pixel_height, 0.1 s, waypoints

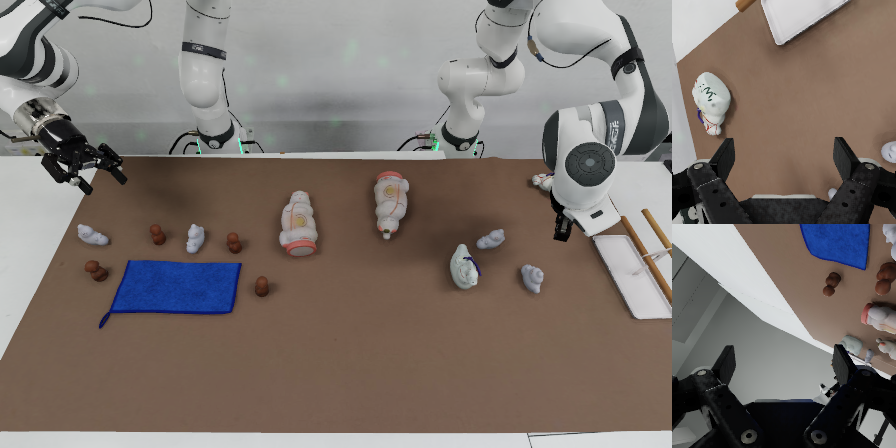R -478 614 548, 69 45 -57, 33 50 80, 84. L 564 715 563, 43 84 35, -29 49 -82, 84. Camera 875, 1 80 60, 100 -2 0

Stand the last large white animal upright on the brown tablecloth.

R109187261500500500501 L562194164497509520499
